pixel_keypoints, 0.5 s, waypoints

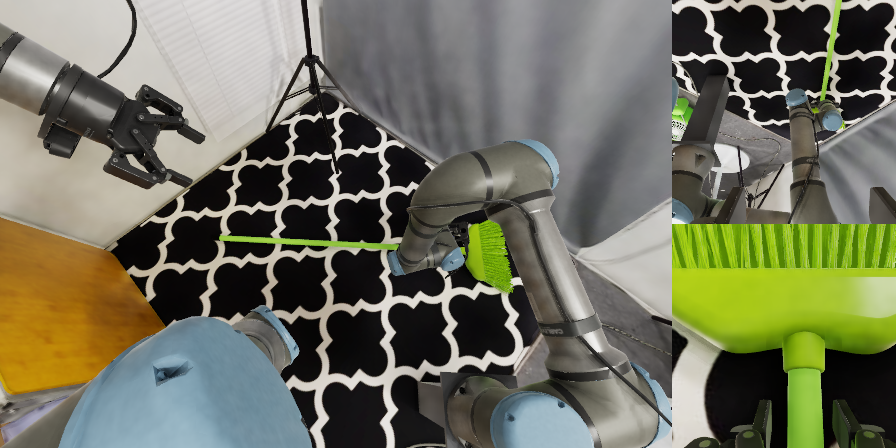R 458 102 1210, 54 38 75, -5 91 -42, 44. L -223 -100 487, 65 35 68, 5 -91 42, 79. Camera 1176, -2 -42 -91

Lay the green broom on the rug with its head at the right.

R607520488615520494616553484 L274340500368372498353444502
